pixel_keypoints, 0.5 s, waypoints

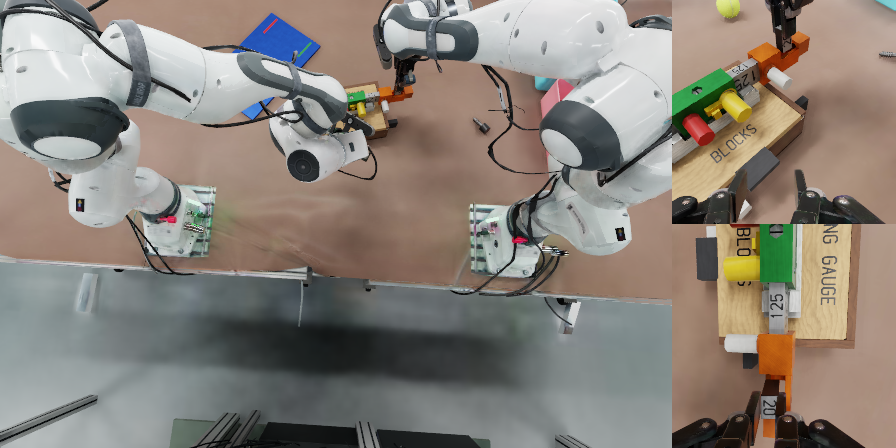R 190 -415 990, -1 33 94, -19 -93 32, 14. L 61 -245 970, 37 -39 85, 84 54 -12, 40. Camera 1035, 0 -22 -98

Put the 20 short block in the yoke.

R571243505564296507562287502 L507387500531384499511366501
